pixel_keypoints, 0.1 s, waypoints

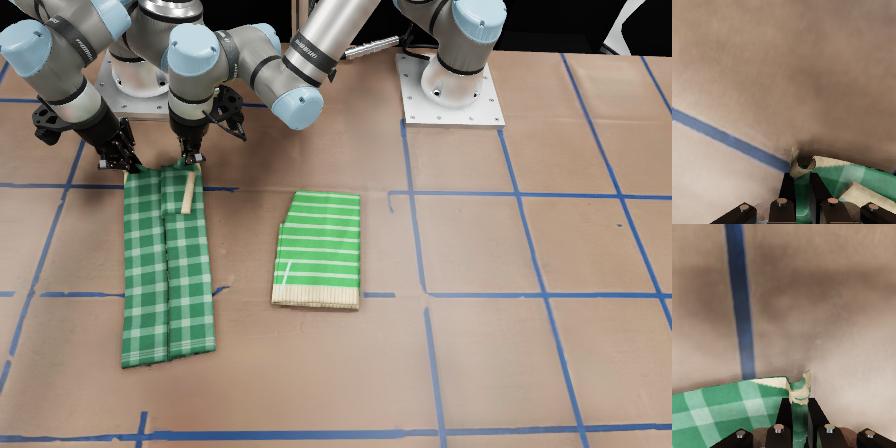R -425 -121 943, 15 49 86, 2 -87 50, 12. L -319 -142 965, -31 45 84, 42 86 -30, 12. Camera 810, 7 -50 -86

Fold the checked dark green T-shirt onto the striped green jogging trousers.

R261346478295412483298401477 L352338477352398481349387477
